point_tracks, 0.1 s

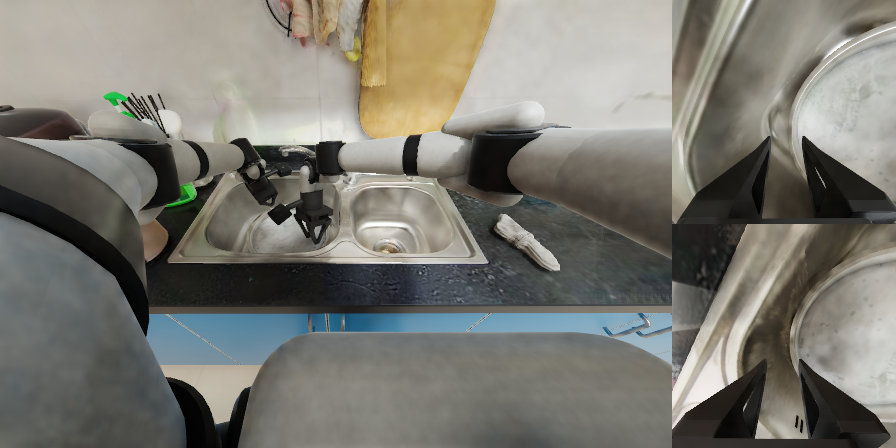R -64 35 581, -3 89 45, -61 -37 70, 39. L -232 -83 733, 4 41 91, 63 70 -34, 37. Base. Camera 426, -1 -70 -72
0: (311.8, 194.9, 0.527)
1: (318.6, 241.6, 0.561)
2: (307.1, 232.7, 0.602)
10: (255.1, 178.7, 0.623)
11: (272.8, 205.5, 0.723)
12: (264.1, 194.4, 0.742)
base: (0.000, 0.000, 0.000)

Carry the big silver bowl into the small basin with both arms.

0: (311.2, 197.5, 0.532)
1: (317.8, 244.0, 0.564)
2: (306.2, 234.9, 0.606)
10: (255.2, 178.7, 0.623)
11: (273.0, 205.6, 0.723)
12: (264.1, 194.3, 0.743)
